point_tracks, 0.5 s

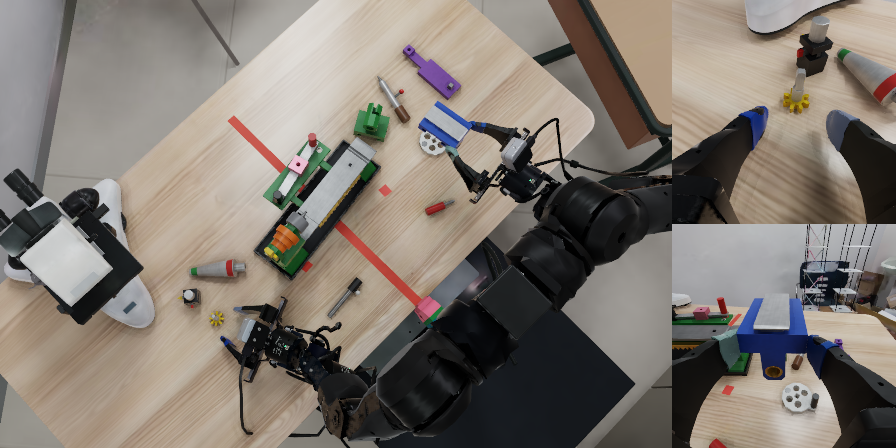R 221 -152 1286, -79 -59 15, 61 -77 19, 56. L -200 190 1371, -86 -28 43, 40 -89 20, 51. Camera 1402, 0 -23 -97
0: (517.2, 177.5, 1.268)
1: (448.6, 154.1, 1.278)
2: (473.4, 122.1, 1.293)
10: (282.8, 347.1, 1.320)
11: (238.3, 307.1, 1.378)
12: (222.1, 342.0, 1.364)

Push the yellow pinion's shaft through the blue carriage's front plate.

0: (517.3, 177.5, 1.267)
1: (450.4, 151.7, 1.280)
2: (471.6, 124.4, 1.292)
10: (275.9, 343.9, 1.327)
11: (232.1, 303.8, 1.385)
12: (215.6, 338.5, 1.370)
